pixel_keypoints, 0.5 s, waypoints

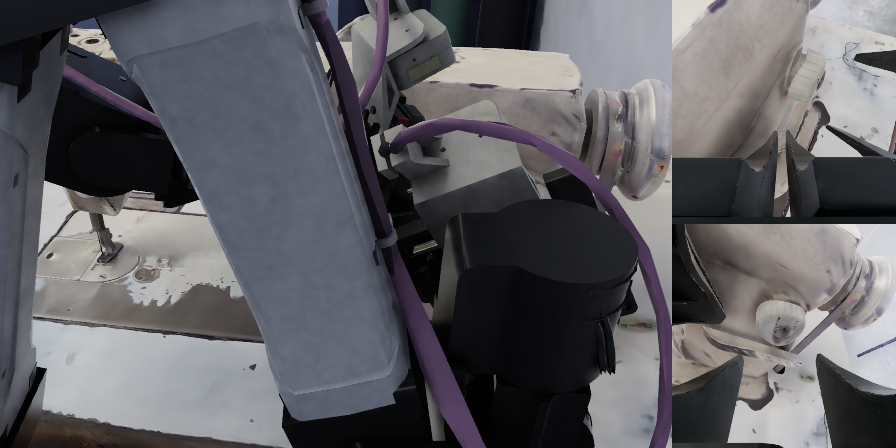R 131 18 485, 15 -56 81, 87 -32 -38, 64. L 77 -7 528, 92 8 39, 28 56 -78, 7. Camera 421, 1 -82 -57

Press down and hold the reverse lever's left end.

R704730500636565499745513502 L464514532613543533602518526
